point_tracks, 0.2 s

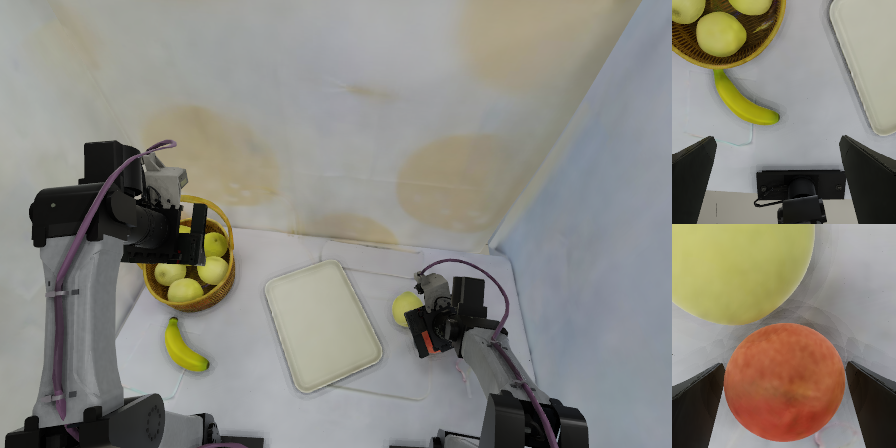R 226 263 831, -17 16 97, 93 -30 21, 85. L -283 59 634, 4 16 99, 100 4 -4, 87. Camera 850, -1 -62 -78
0: (458.0, 344.6, 0.715)
1: (412.6, 344.3, 0.820)
2: (451.6, 328.1, 0.842)
10: (137.9, 251.5, 0.515)
11: (206.9, 258.3, 0.631)
12: (148.3, 255.7, 0.636)

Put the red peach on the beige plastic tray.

0: (457.5, 345.7, 0.716)
1: (411.8, 345.9, 0.821)
2: (451.6, 329.3, 0.844)
10: (137.9, 251.4, 0.515)
11: (206.9, 258.2, 0.631)
12: (148.3, 255.6, 0.636)
